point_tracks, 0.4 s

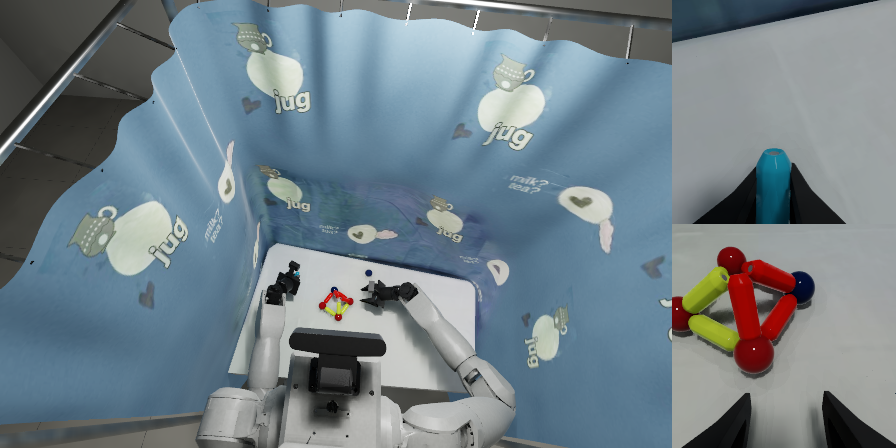R 117 309 1383, -84 17 52, 14 -86 50, 45. L -177 235 1424, 31 -19 93, 88 42 -21, 18. Camera 1400, 2 -49 -87
0: (388.5, 293.7, 1.320)
1: (362.3, 302.5, 1.367)
2: (363.7, 288.1, 1.399)
10: (284.0, 286.6, 1.312)
11: (300.0, 278.5, 1.420)
12: (292.8, 274.7, 1.428)

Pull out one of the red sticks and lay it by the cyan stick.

0: (388.2, 293.8, 1.324)
1: (363.0, 305.8, 1.364)
2: (362.4, 290.8, 1.396)
10: (284.0, 286.6, 1.312)
11: (298.7, 277.8, 1.421)
12: (294.1, 275.4, 1.426)
